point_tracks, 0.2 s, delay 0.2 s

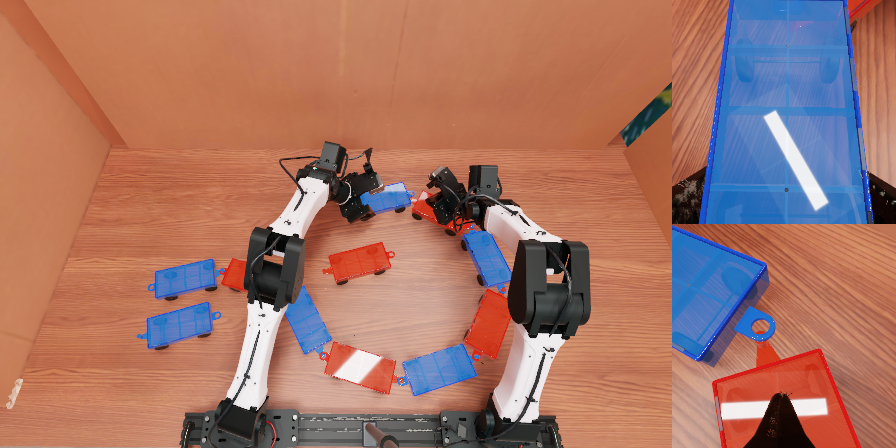R 255 -61 973, -46 -14 88, 75 -59 30, 0. L 86 -58 979, 68 19 71, 24 86 -46, 71. Camera 890, -2 -48 -88
0: (464.0, 205.5, 0.868)
1: (427.3, 203.6, 0.970)
2: (432.3, 199.5, 0.976)
10: (338.1, 191.7, 0.894)
11: (372.3, 217.0, 0.958)
12: (363.0, 189.5, 1.000)

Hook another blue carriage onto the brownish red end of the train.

0: (464.0, 205.6, 0.867)
1: (427.4, 203.7, 0.969)
2: (432.3, 199.5, 0.975)
10: (339.7, 192.3, 0.893)
11: (373.0, 216.1, 0.960)
12: (365.2, 192.4, 0.996)
